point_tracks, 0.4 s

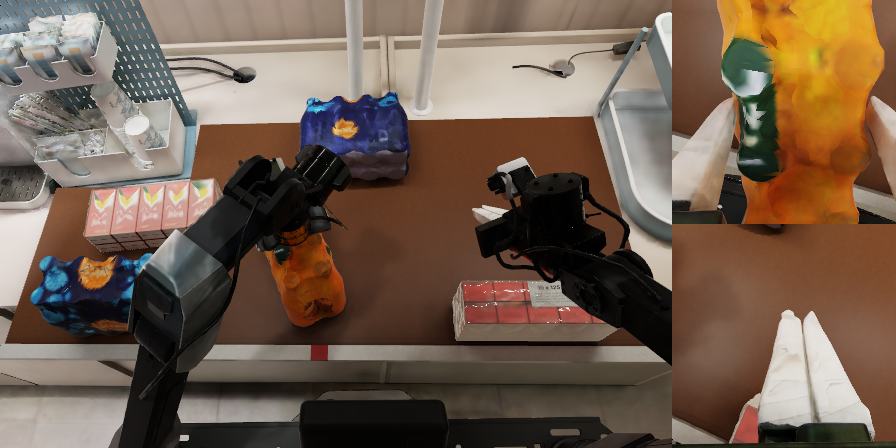R 225 -19 763, -26 -31 91, 92 -36 14, 0. L -70 20 813, -4 21 98, 94 -33 10, 83. Camera 908, -6 -47 -88
0: (531.2, 238.0, 0.654)
1: (476.7, 214.2, 0.762)
2: (488.2, 209.5, 0.765)
10: (288.8, 220.8, 0.695)
11: (322.7, 226.0, 0.818)
12: (262.6, 246.9, 0.807)

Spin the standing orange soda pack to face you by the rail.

0: (531.3, 238.1, 0.654)
1: (476.8, 214.4, 0.762)
2: (488.3, 209.7, 0.765)
10: (310.0, 225.8, 0.689)
11: (344.6, 242.2, 0.800)
12: (306.5, 233.6, 0.812)
